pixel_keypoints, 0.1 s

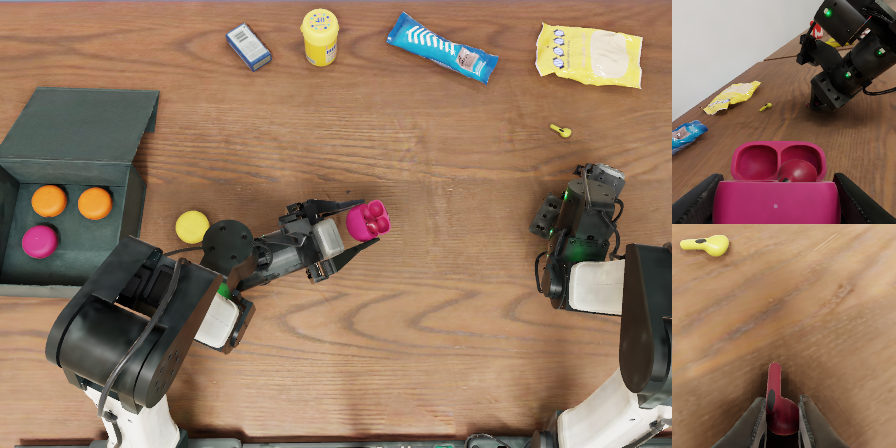R 361 -34 958, 33 -45 83, 90 42 -13, 15. L 34 -1 814, 93 -34 15, 36 93 -8, 49. Camera 906, 1 -33 -94

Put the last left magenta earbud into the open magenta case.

R736508476729443475748456476 L440547500535530501519468499
